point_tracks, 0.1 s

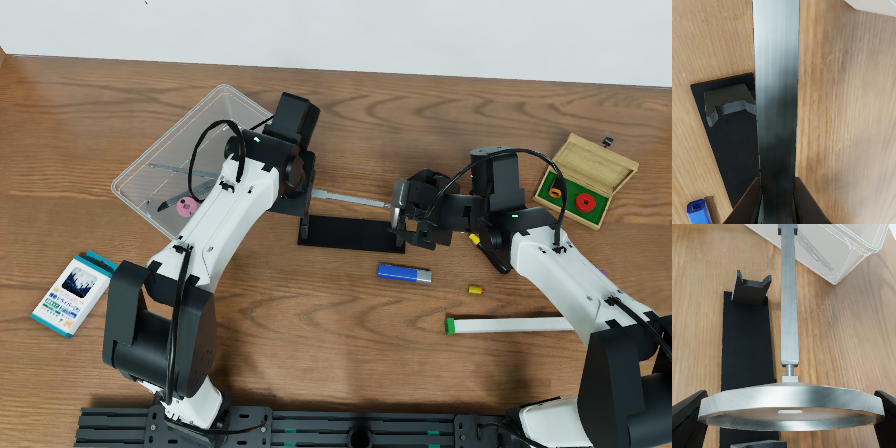R 107 -27 853, -74 -10 67, 19 -98 6, 76. L -64 -58 866, 10 9 99, 18 -98 7, 14. Camera 933, 2 -41 -91
0: (464.6, 214.0, 0.773)
1: (394.6, 235.8, 0.850)
2: (404.8, 179.8, 0.856)
10: (284.4, 177.3, 0.747)
11: (300.1, 180.2, 0.867)
12: (296.4, 199.7, 0.864)

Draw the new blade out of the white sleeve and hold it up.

0: (458.8, 212.5, 0.772)
1: (389.7, 230.3, 0.849)
2: (398.4, 182.4, 0.854)
10: (285.0, 177.7, 0.746)
11: (300.4, 184.7, 0.866)
12: (298.2, 196.2, 0.864)
